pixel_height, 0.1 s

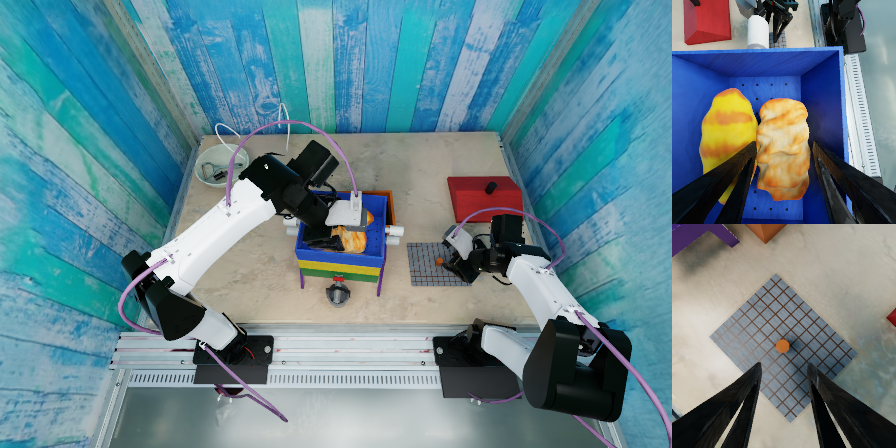R 299 792 330, -35 87 36, 71 -1 70, 43. L -3 607 316, 51 86 -5, -11 1 -99, 59. Camera 852, -2 87 49, 100 2 0

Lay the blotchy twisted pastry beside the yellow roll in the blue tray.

R443262033499499500501 L341233254499500501499
